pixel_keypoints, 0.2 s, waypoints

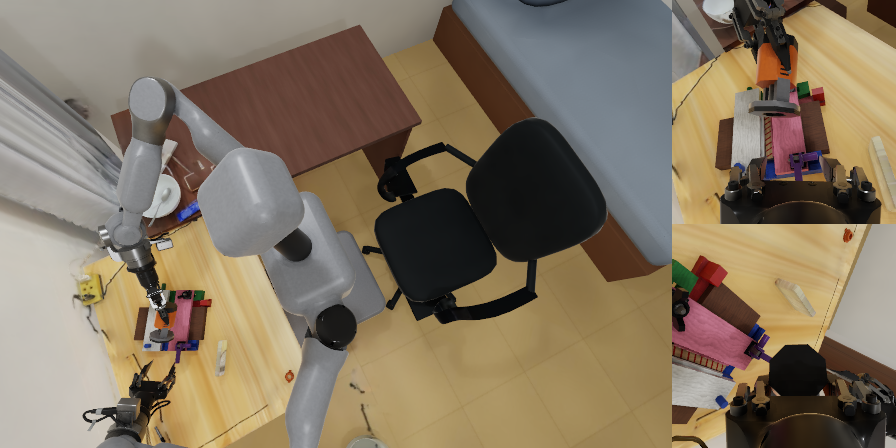R -512 284 981, 18 92 33, 57 18 -80, 52. L -506 408 953, -13 -31 94, 97 15 18, 59. Camera 1188, 0 -31 -95

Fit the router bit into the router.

R316589499330637482332644516 L308788493338737495312740498
